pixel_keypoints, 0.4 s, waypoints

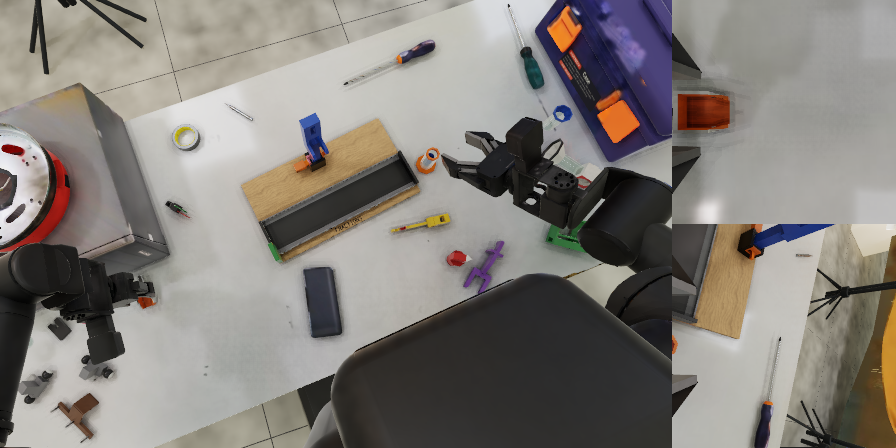R 237 -145 745, -57 -50 65, 74 -66 13, 59. L -430 156 832, 2 24 97, -94 33 -6, 49. Camera 893, 0 -19 -98

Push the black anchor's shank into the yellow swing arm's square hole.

R674427500606410500636369501 L280603541295617535327600535
